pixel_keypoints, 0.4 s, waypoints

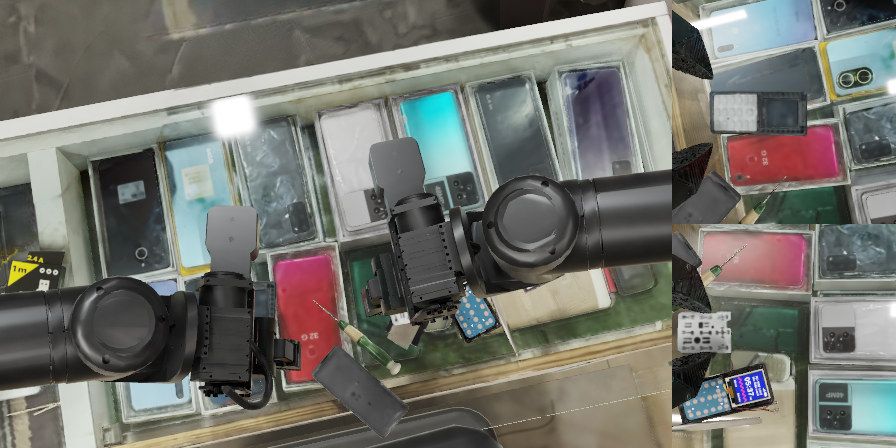R 79 86 1003, 0 23 97, 98 -20 5, 38. L -99 152 997, -1 23 97, 100 1 0, 60. Camera 1054, 0 -23 -97

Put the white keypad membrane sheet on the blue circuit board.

R603640482570674483612647485 L401686500449700500374700500
